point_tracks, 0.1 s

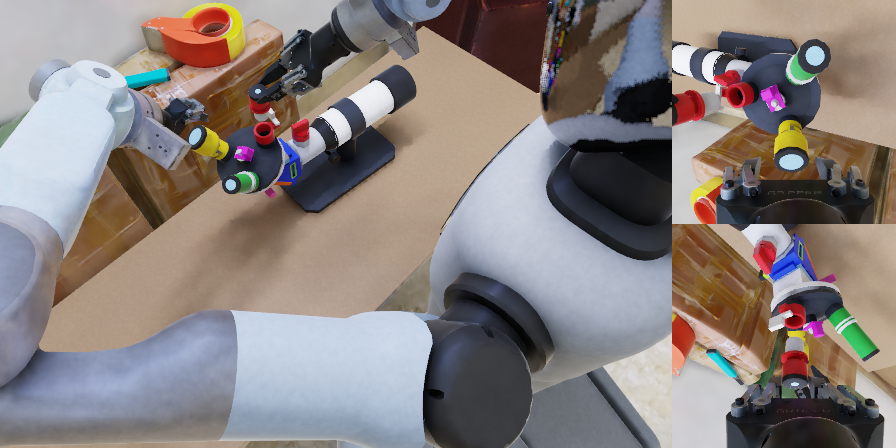R -115 -207 841, -74 33 58, 7 90 -43, 30. L -234 -146 890, 14 -6 99, -58 80 14, 64. Camera 1415, 0 -51 -86
0: (318.0, 52.3, 0.771)
1: (262.4, 79.5, 0.851)
2: (262.6, 104.9, 0.830)
10: (161.4, 127.7, 0.771)
11: (181.3, 156.5, 0.895)
12: (208.8, 115.1, 0.884)

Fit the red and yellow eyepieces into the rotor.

0: (316.9, 54.8, 0.776)
1: (261.9, 88.9, 0.851)
2: (262.0, 99.2, 0.842)
10: (159.9, 127.2, 0.767)
11: (180.1, 156.4, 0.891)
12: (207.9, 114.5, 0.880)
